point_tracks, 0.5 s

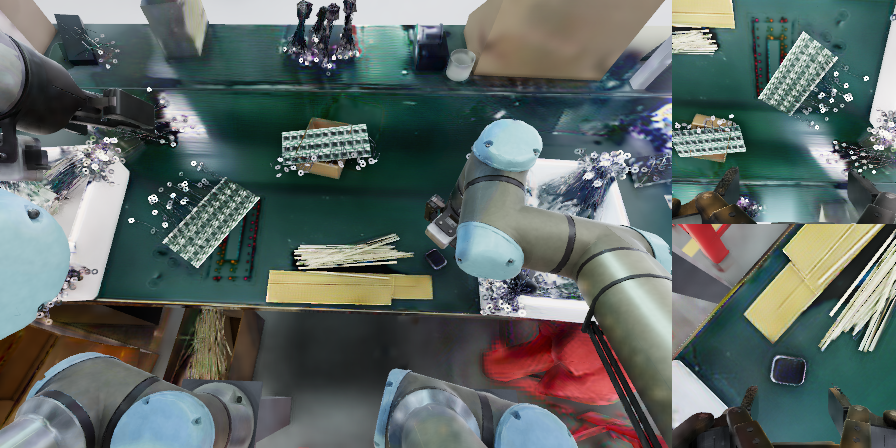R 229 38 711, 3 44 90, -66 -67 35, 61. L -290 -129 458, 3 -2 100, -100 -1 3, 87. Camera 761, -2 -44 -90
0: (464.6, 215.5, 0.603)
1: (462.0, 255.9, 0.697)
2: (432.0, 229.1, 0.725)
10: (39.0, 95.6, 0.338)
11: (80.0, 127.6, 0.460)
12: (158.9, 127.5, 0.457)

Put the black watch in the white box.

0: (459.0, 224.2, 0.632)
1: (457.4, 262.2, 0.725)
2: (428.5, 235.5, 0.754)
